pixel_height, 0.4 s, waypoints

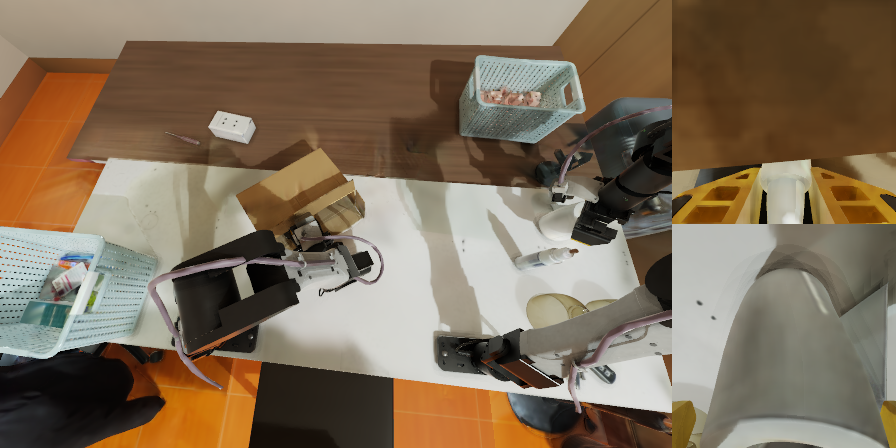R 555 526 184, 18 97 -16, 57 3 82, 94. L -114 576 199, -48 22 85, 87 1 49, 23. Camera 611, -3 95 32, 100 4 0

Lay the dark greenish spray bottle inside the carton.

R584216090503501503460 L302226036499504500515
